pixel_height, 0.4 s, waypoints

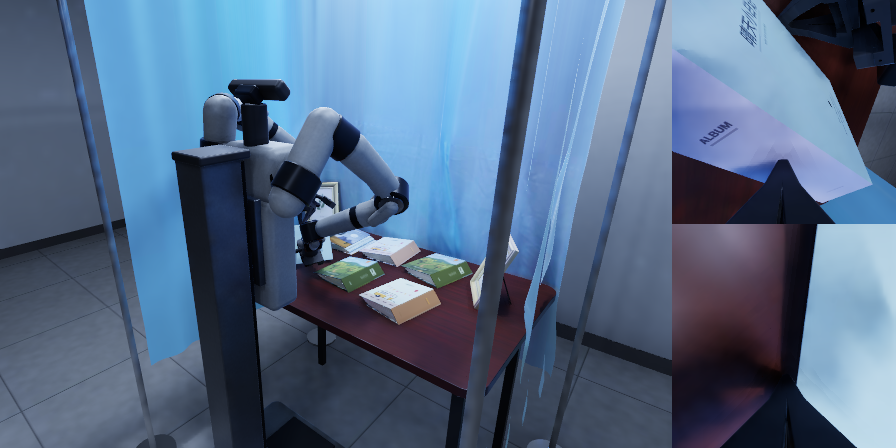R -88 615 1285, -3 81 58, -31 -56 77, 0. L -125 502 1383, -22 85 -47, -38 -52 -77, 0. Camera 626, 0 34 94, 100 0 0

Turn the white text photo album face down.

R311261016507500502500 L303225125495502502500
